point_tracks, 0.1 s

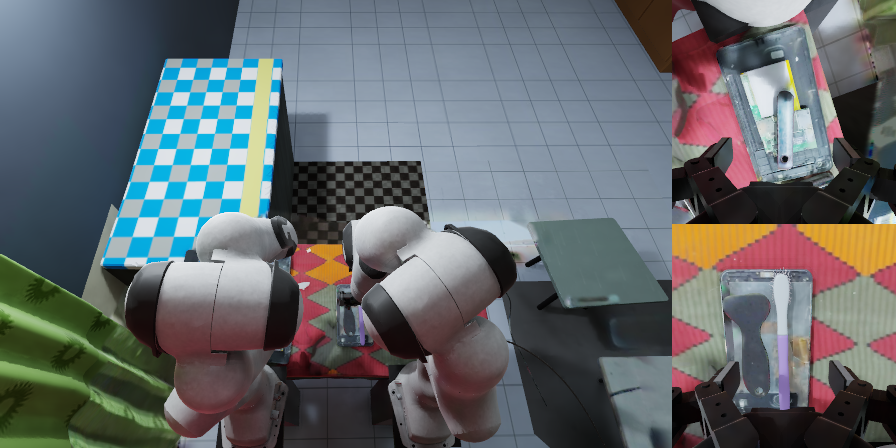R 78 233 1094, -1 47 88, 100 -1 2, 75. L -181 259 1068, -1 49 87, -93 -32 17, 85. Camera 1156, 1 -49 -87
0: (366.9, 292.3, 0.988)
1: (346.7, 305.8, 1.093)
2: (380.0, 305.3, 1.095)
10: (264.4, 303.6, 0.963)
11: (254.3, 310.2, 1.077)
12: (288.2, 323.8, 1.059)

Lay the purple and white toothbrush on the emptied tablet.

0: (365.7, 291.8, 0.984)
1: (344.2, 306.2, 1.088)
2: (380.9, 305.7, 1.090)
10: (264.4, 303.6, 0.963)
11: (254.2, 310.1, 1.077)
12: (288.2, 323.8, 1.059)
